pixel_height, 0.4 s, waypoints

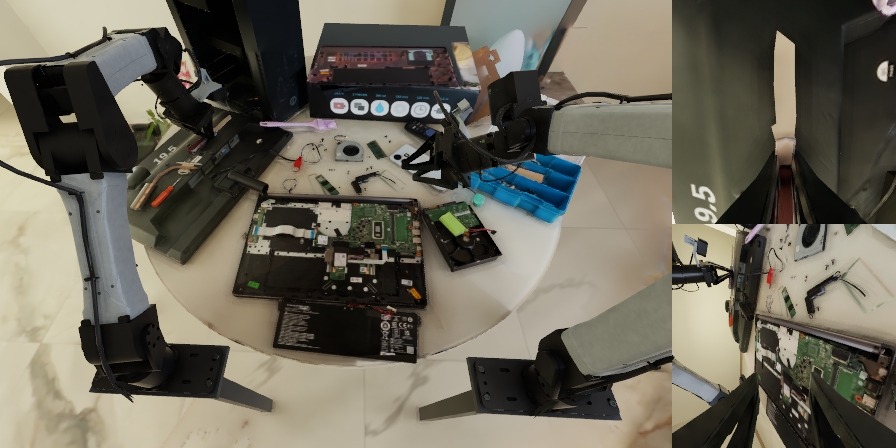R 138 421 414, -79 55 25, 59 81 7, 43. L -332 489 616, 11 96 25, 89 2 -46, 13. Camera 556, -2 82 57, 100 3 0

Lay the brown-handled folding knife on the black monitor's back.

R414169135500500500501 L205136068497499499487
